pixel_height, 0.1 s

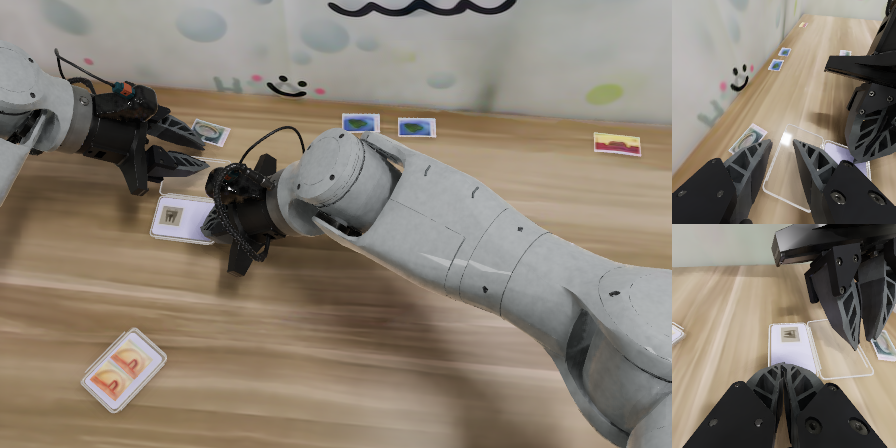R -152 786 364, -70 70 15, 21 0 98, 0. L -176 769 458, 70 70 15, 21 0 -98, 25. Camera 801, 0 91 43, 100 0 0

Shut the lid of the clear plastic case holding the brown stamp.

R215227013500501499500 L198155028500501500499
